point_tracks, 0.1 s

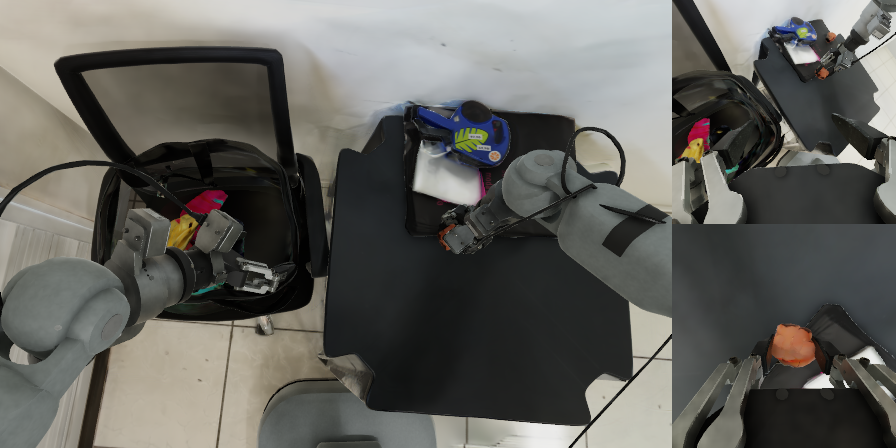R 247 32 871, -17 27 95, -61 -78 11, 51. L -105 41 628, 50 -11 86, 80 44 -41, 100. Camera 894, 3 -21 -98
0: (475.9, 223.8, 0.757)
1: (458.8, 251.6, 0.867)
2: (437.9, 226.0, 0.875)
10: (211.9, 265.0, 0.525)
11: (298.8, 268.4, 0.604)
12: (243.6, 233.2, 0.653)

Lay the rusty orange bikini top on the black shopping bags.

0: (483.9, 221.8, 0.756)
1: (464.8, 248.9, 0.866)
2: (445.5, 224.3, 0.873)
10: (212.1, 265.1, 0.525)
11: (299.0, 268.5, 0.604)
12: (243.6, 233.2, 0.653)
